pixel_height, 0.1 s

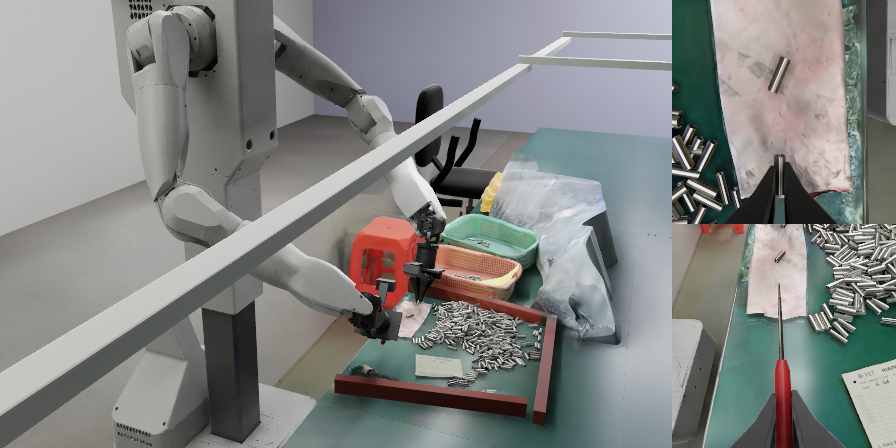R 122 787 1413, 30 62 73, 93 0 -37, 10. L 234 836 1683, -14 96 -25, -87 -1 49, 6. Base. Camera 873, 0 34 94, 100 0 0

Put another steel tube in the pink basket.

R387330086500500500490 L423285072499498501494 B500500500
